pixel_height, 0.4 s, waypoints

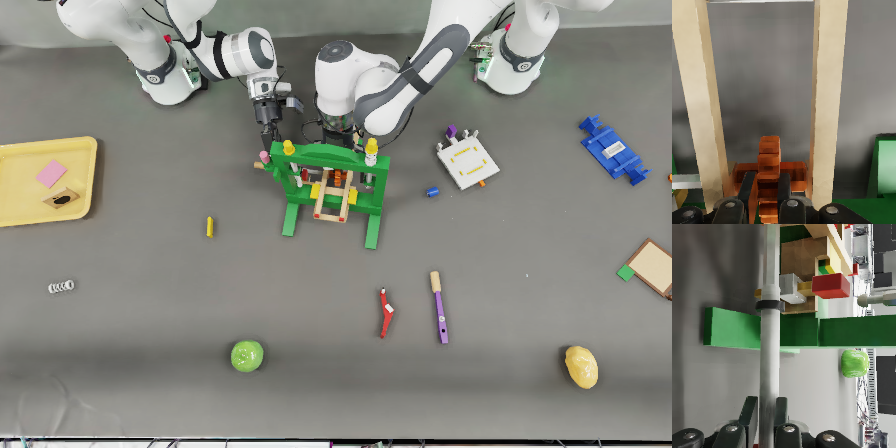R -208 998 516, 11 41 -91, -7 -91 -42, 12. L -32 975 487, -2 97 -23, 99 -1 -15, 15. Camera 1061, -4 95 32, 100 4 0

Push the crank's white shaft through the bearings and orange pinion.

R283164062500500499488 L339168086500500500485
